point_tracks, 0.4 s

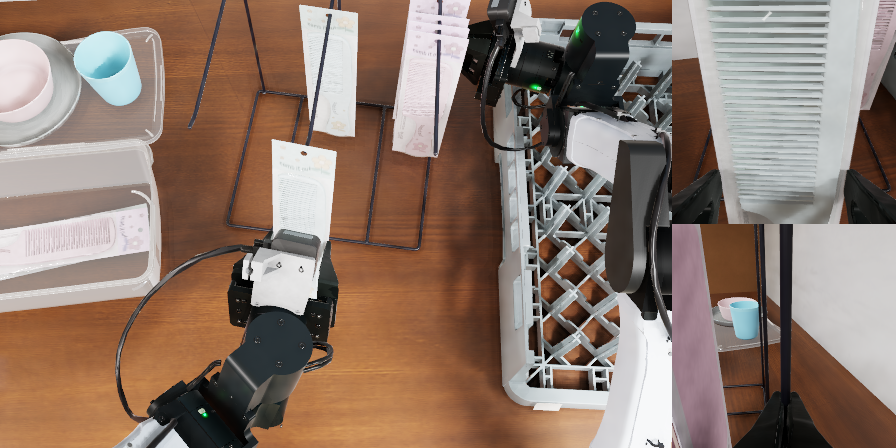R 121 -220 859, -95 -28 11, 30 -90 32, 4. L -41 26 766, 18 -75 63, 98 18 -7, 60. Camera 892, 0 -37 -93
0: (535.4, 66.6, 0.846)
1: (434.2, 48.8, 0.855)
2: (439.5, 32.3, 0.863)
10: (271.2, 345.4, 0.690)
11: (334.7, 255.5, 0.763)
12: (261.2, 241.9, 0.768)

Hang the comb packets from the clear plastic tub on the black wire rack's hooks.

0: (535.5, 66.5, 0.846)
1: (434.7, 47.4, 0.856)
2: (439.0, 33.8, 0.862)
10: (272.9, 338.8, 0.696)
11: (317.7, 246.9, 0.770)
12: (282.3, 240.2, 0.773)
